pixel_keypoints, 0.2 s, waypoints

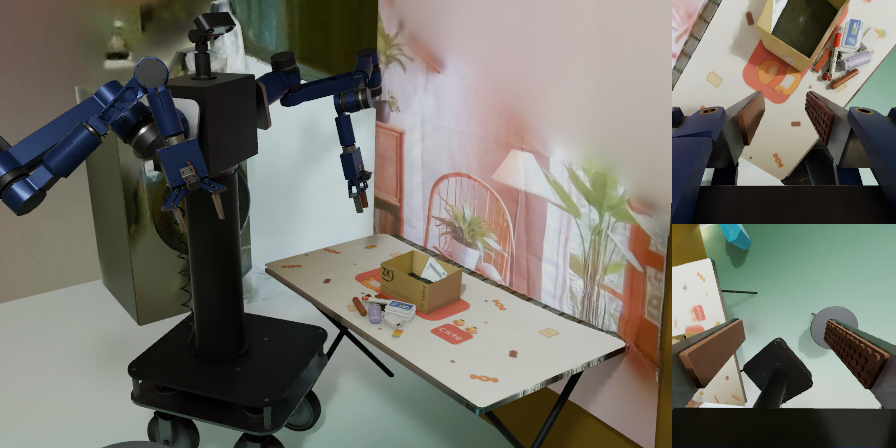R -279 4 1367, 27 93 24, -87 35 -36, 75. L 82 -55 2026, 22 94 26, -33 33 -88, 42. Camera 897, 0 -94 -34

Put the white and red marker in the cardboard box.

R350422500 L519445481524505484529497480
